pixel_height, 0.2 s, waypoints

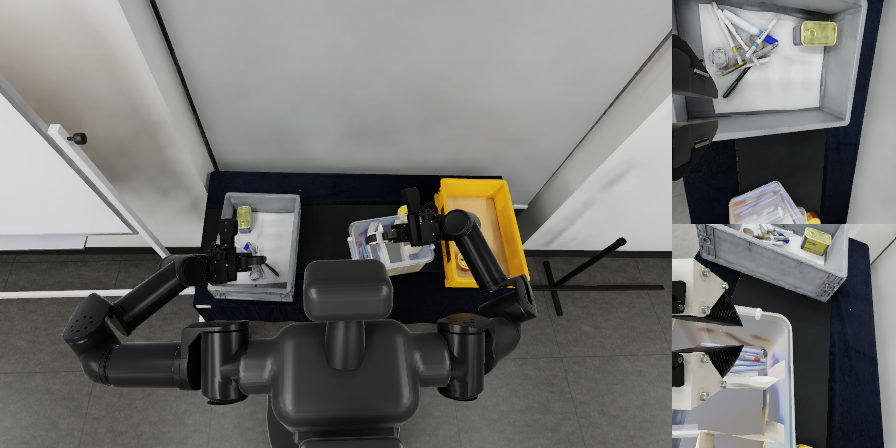R 154 1318 616, -45 86 25, 89 39 25, 26. L -224 1246 514, 30 85 43, 95 -28 -10, 24. Camera 1492, 2 89 46, 100 -2 0

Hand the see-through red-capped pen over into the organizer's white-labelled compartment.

R371242185500499501538 L259259246500500500501
